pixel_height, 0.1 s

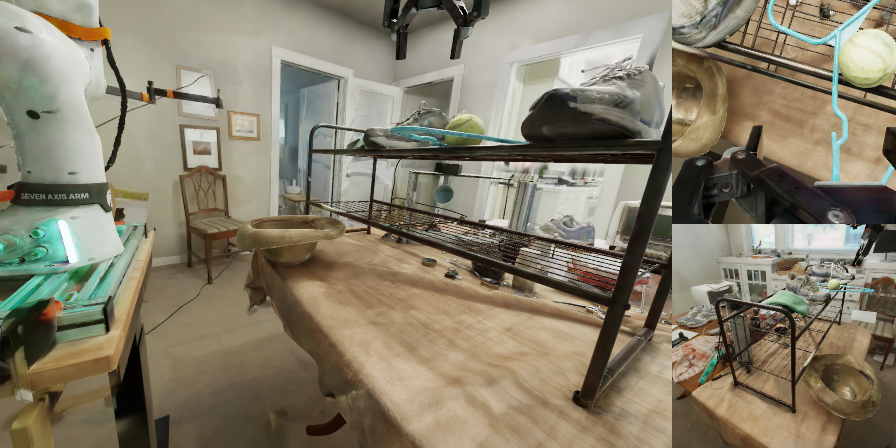R 132 -168 475, 10 92 37, 74 18 -65, 89. Camera 275, 1 21 98, 100 -5 0

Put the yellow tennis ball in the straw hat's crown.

R449064442483493498501
